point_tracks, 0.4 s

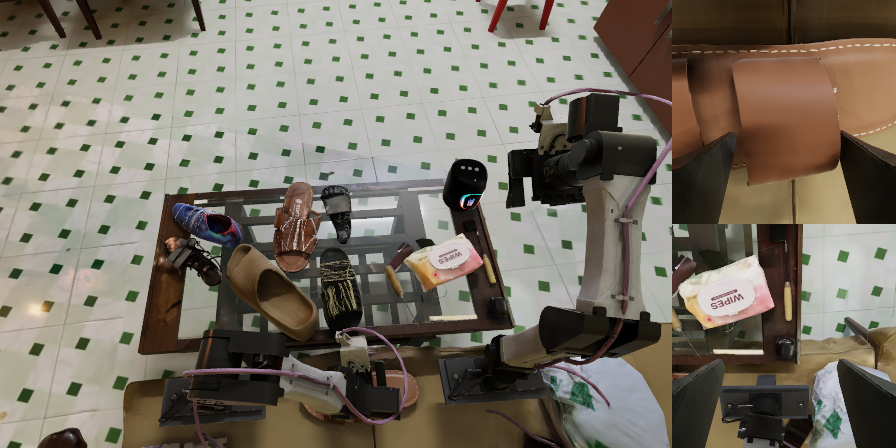R 379 -46 781, -2 4 100, 100 -5 2, 83. L 66 402 935, 22 15 96, 97 -15 -19, 76. Camera 964, -1 -50 -87
0: (567.5, 192.6, 0.661)
1: (504.7, 201.5, 0.780)
2: (557.3, 198.7, 0.782)
10: (355.8, 412.3, 0.819)
11: (384.8, 395.3, 0.926)
12: (344.4, 398.2, 0.944)

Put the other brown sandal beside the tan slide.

0: (567.5, 192.6, 0.661)
1: (504.7, 201.5, 0.780)
2: (557.2, 198.6, 0.782)
10: (357.2, 412.3, 0.817)
11: (386.7, 395.3, 0.923)
12: (346.2, 398.2, 0.943)
